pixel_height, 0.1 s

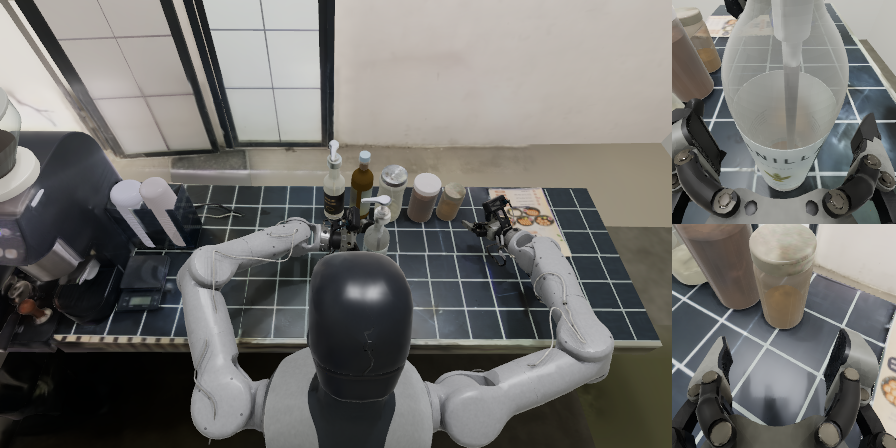R 469 1008 730, -46 38 80, 87 0 50, 90. L 135 982 604, 99 14 0, 0 0 -100, 120. Camera 1117, 1 82 57, 100 -1 0

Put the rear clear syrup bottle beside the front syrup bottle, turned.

R474217109500500500501 L377244136500499500501
